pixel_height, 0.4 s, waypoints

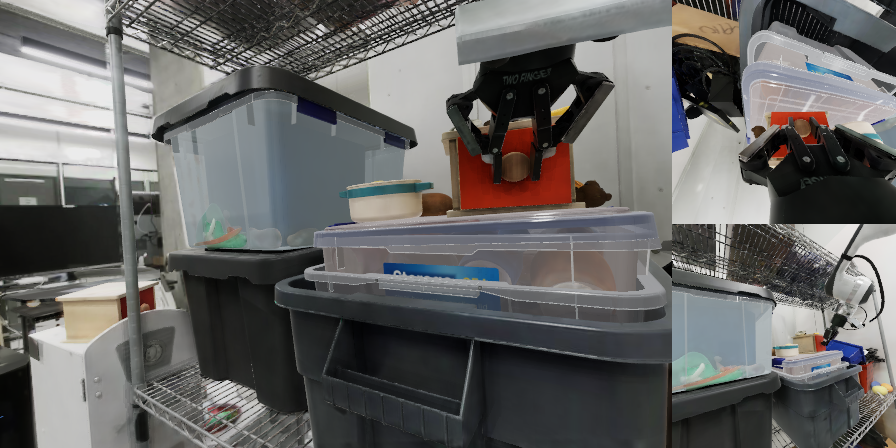R 199 -42 362, 21 79 58, -94 0 34, 33. Camera 260, 0 2 100, 100 6 0

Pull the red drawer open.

R521165301500500500467
